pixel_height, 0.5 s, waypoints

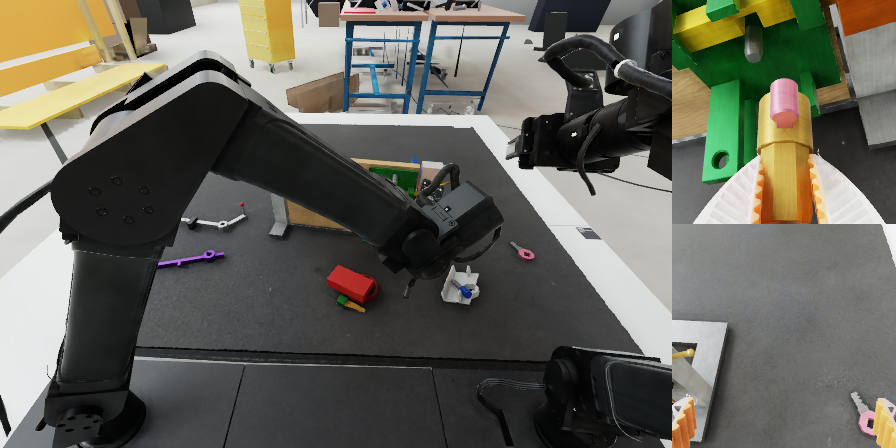R 314 218 424, 8 61 78, 99 0 -10, 72. L 115 361 417, 3 49 87, 92 33 -22, 18. Camera 487, 0 65 76, 100 0 0

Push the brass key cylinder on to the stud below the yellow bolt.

R538155268500500500501 L392222121504495506485
